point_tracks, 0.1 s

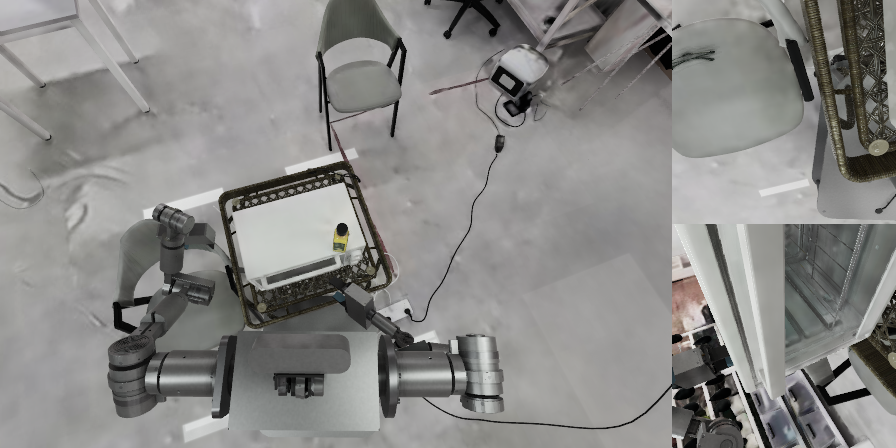R 0 221 1122, -72 -43 54, 12 70 71, 82. L -481 72 1156, -2 36 93, 100 -1 3, 82. Camera 1412, 2 -34 -94
0: (363.0, 308.9, 1.057)
1: (334.3, 280.3, 1.086)
2: (337.8, 296.9, 1.158)
10: (185.6, 232.9, 1.044)
11: (214.0, 244.1, 1.157)
12: (184.6, 244.6, 1.154)

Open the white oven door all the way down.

0: (363.1, 308.2, 1.057)
1: (334.3, 279.6, 1.086)
2: (337.8, 296.3, 1.158)
